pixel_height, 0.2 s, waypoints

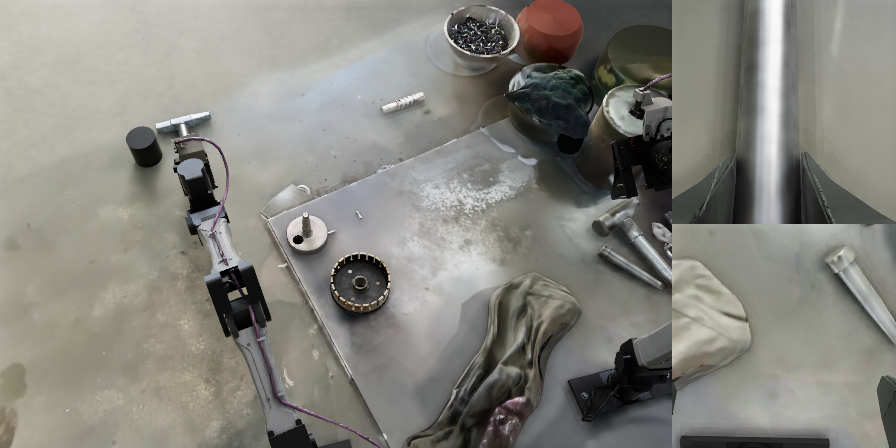R 548 912 625, -13 89 45, 97 2 26, 87. L -349 1209 881, -32 27 91, 94 2 33, 25. Camera 1219, 0 86 51, 100 0 0

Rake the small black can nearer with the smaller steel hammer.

R637187307 L168164059503496504475
